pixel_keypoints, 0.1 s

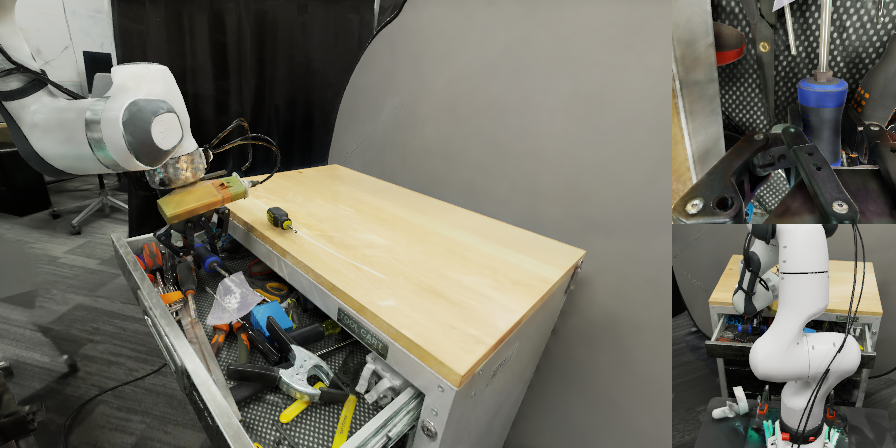R -254 67 649, 8 86 51, -72 40 -56, 35. Camera 265, 7 -91 -41

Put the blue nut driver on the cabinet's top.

R346411465371498453361504484
